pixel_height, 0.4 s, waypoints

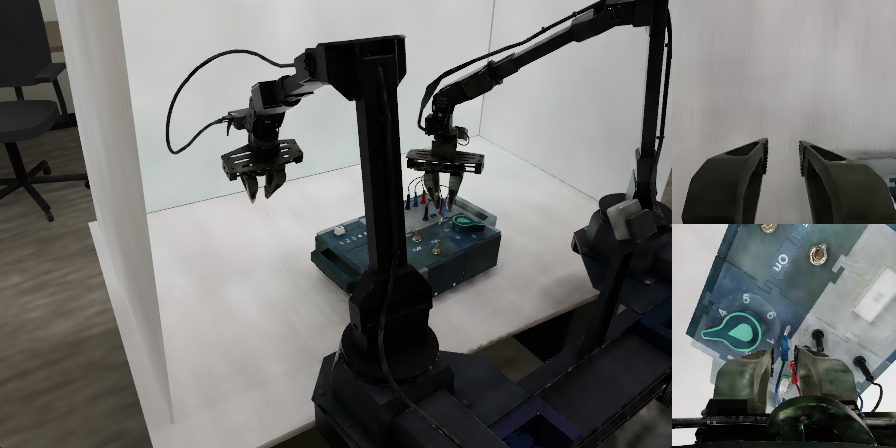R 221 540 950, 8 99 -8, -91 10 40, 18. L -149 494 904, -17 95 27, 86 0 52, 24. Camera 672, 0 53 85, 100 0 0

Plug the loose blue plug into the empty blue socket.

R444209119500500499501 L260195177500500500499
